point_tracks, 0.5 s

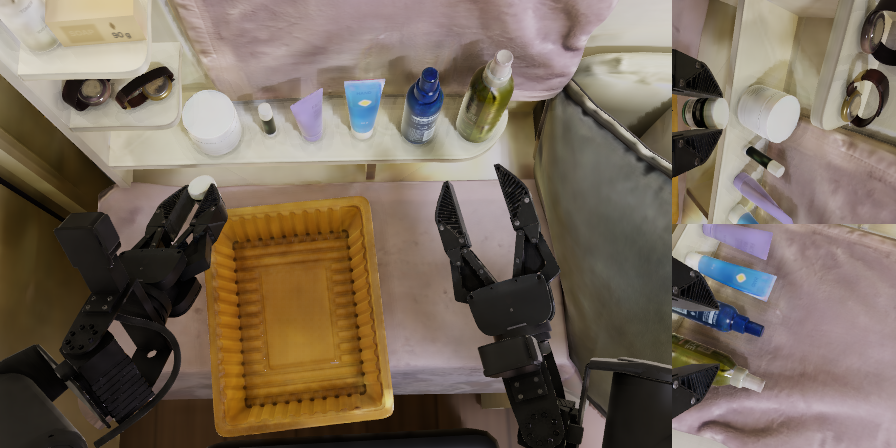R 149 -45 758, -25 -94 23, 90 -31 -30, 49. L -156 -29 848, 23 -68 70, 94 -3 -34, 31. Camera 950, -2 -25 -97
0: (515.6, 292.6, 0.730)
1: (448.4, 191.3, 0.768)
2: (513.2, 169.2, 0.747)
10: (158.9, 274.2, 0.765)
11: (219.9, 197.4, 0.839)
12: (181.2, 199.4, 0.857)

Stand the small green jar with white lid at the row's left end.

0: (515.6, 292.7, 0.730)
1: (448.2, 191.4, 0.769)
2: (513.4, 169.1, 0.747)
10: (137.8, 240.1, 0.809)
11: (168.5, 144.7, 0.855)
12: (137.4, 144.3, 0.857)
